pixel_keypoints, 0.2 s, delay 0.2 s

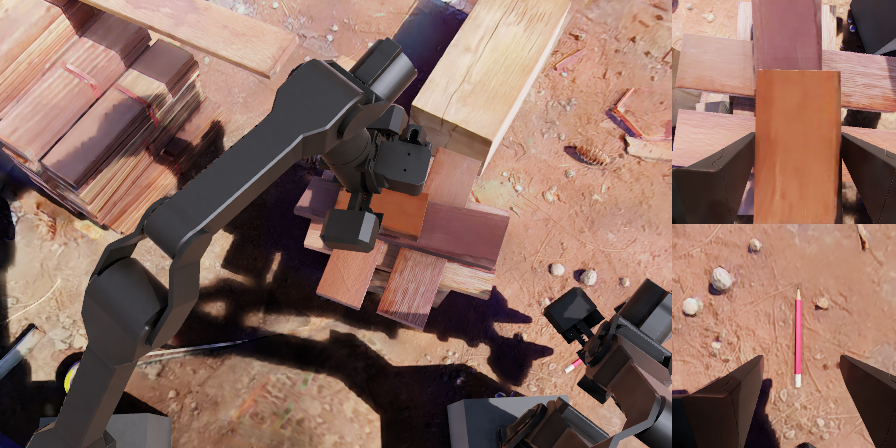R 381 182 892, 32 11 94, 56 77 -29, 56. L 60 -27 794, 36 42 83, -26 90 -34, 58. Camera 975, 1 -34 -94

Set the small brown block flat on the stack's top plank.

R771696500745652500783722499 L521401531546501531557440523
